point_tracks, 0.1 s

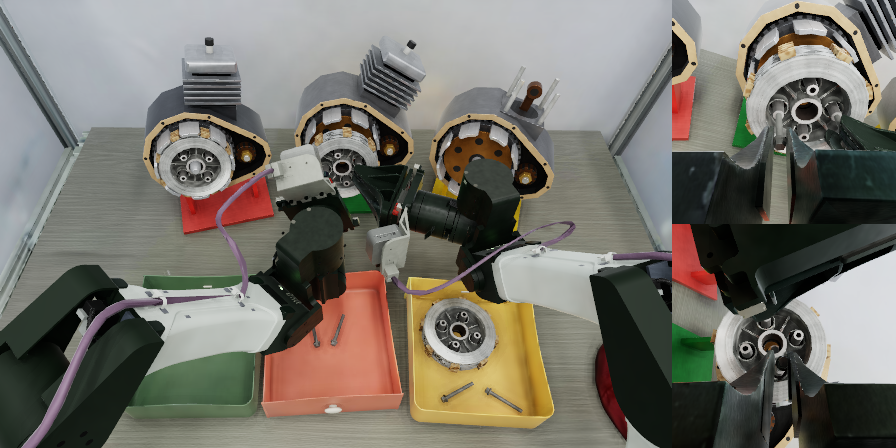R 37 -67 697, -93 -27 25, 1 -70 -71, 9. L -16 -59 703, -5 -81 59, 95 -23 -23, 10. Camera 709, 0 -60 -80
0: (441.7, 199.4, 0.667)
1: (360.5, 185.9, 0.707)
2: (361.5, 170.6, 0.687)
10: (328.2, 252.1, 0.632)
11: (334.4, 181.4, 0.700)
12: (315.6, 186.3, 0.707)

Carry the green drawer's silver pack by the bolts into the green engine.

0: (441.6, 197.3, 0.667)
1: (360.6, 181.3, 0.704)
2: (361.2, 170.8, 0.690)
10: (328.3, 250.0, 0.635)
11: (331.4, 179.9, 0.702)
12: (318.7, 183.2, 0.707)
